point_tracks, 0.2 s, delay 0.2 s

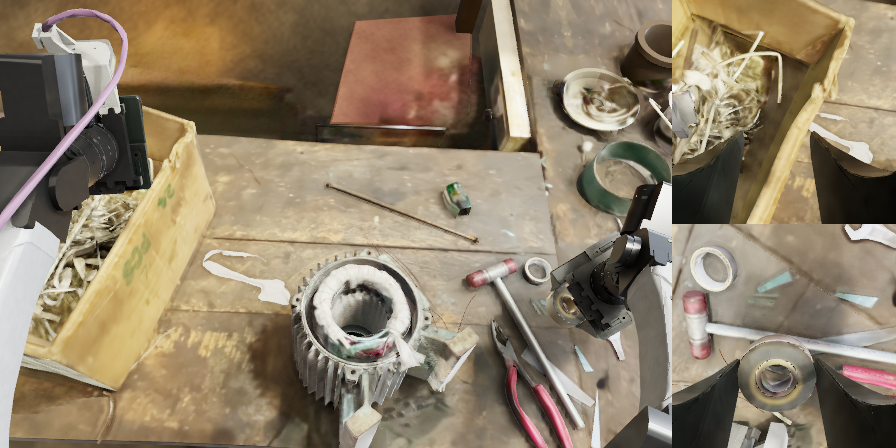R 336 112 779, 18 22 96, 49 82 -28, 55. L -262 -72 669, -8 -32 94, 100 -7 7, 49. Camera 839, 2 -48 -88
0: (595.8, 294.9, 0.664)
1: (556.9, 280.5, 0.790)
2: (589.7, 326.4, 0.768)
10: (87.2, 190.3, 0.556)
11: (149.9, 162.7, 0.671)
12: (91.8, 166.2, 0.667)

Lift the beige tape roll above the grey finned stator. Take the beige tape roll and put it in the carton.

0: (575.2, 261.6, 0.628)
1: (541.8, 255.0, 0.749)
2: (555.4, 277.1, 0.744)
10: (115.5, 196.6, 0.552)
11: (183.3, 160.5, 0.661)
12: (127.5, 166.9, 0.666)
